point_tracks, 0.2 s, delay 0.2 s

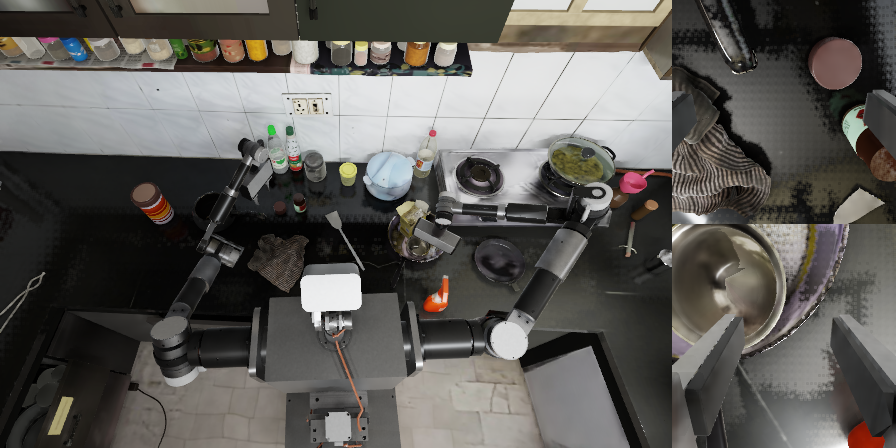R 359 82 1330, 13 33 93, 84 47 -28, 35. L -296 -114 1425, 2 50 87, 48 -77 43, 67. Camera 1358, -2 -50 -87
0: (435.9, 236.3, 1.218)
1: (424.9, 242.4, 1.338)
2: (438.2, 249.4, 1.323)
10: (256.2, 177.6, 1.320)
11: (268.6, 187.9, 1.443)
12: (256.4, 203.7, 1.406)

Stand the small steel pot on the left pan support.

0: (434.8, 237.2, 1.234)
1: (425.4, 243.8, 1.352)
2: (436.5, 249.6, 1.339)
10: (256.1, 177.5, 1.320)
11: (268.5, 188.0, 1.443)
12: (256.5, 203.6, 1.406)
